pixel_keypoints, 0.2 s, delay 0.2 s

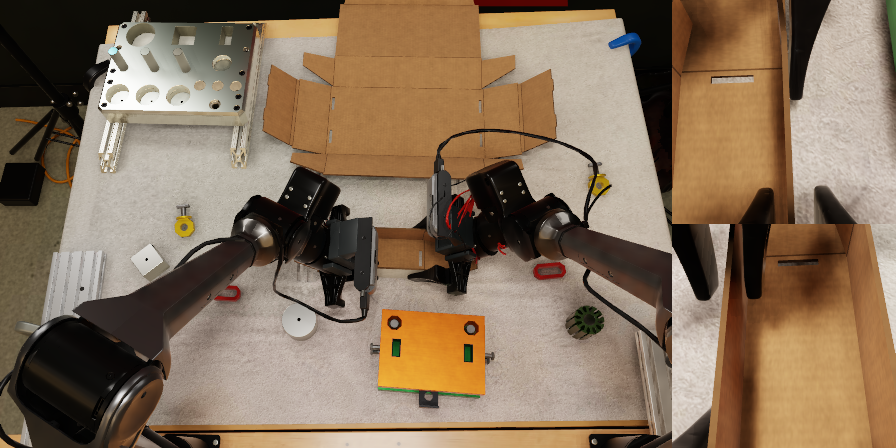R 123 46 871, -66 25 71, 6 -92 38, 65. L 48 67 849, 64 33 69, -6 92 -38, 16. Camera 853, -7 -37 -93

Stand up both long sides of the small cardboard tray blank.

R648517500581584501581508499 L465511473515591473518514492
